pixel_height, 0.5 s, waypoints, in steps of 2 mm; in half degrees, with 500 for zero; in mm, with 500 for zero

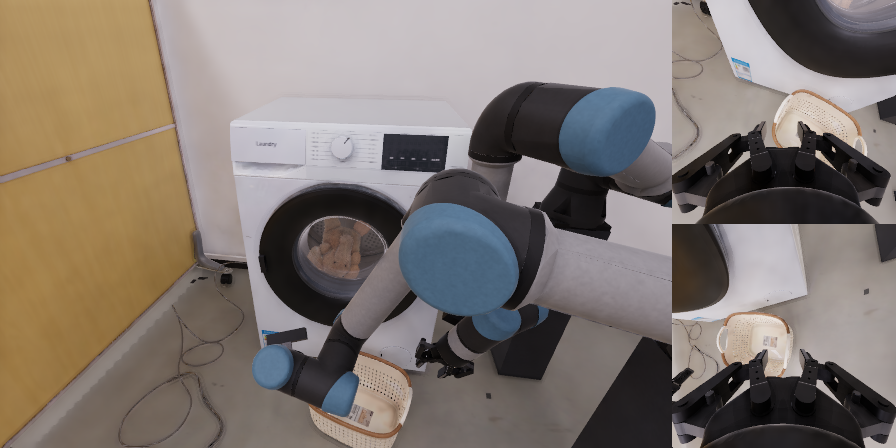R 242 716 545, -25 92 30, 90 33 -28, 50. L -86 739 560, 11 80 59, 98 -19 8, 50. Camera 1018, 0 48 88, 100 0 0

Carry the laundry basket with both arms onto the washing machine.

R420389111499511502499 L301394103487489492499
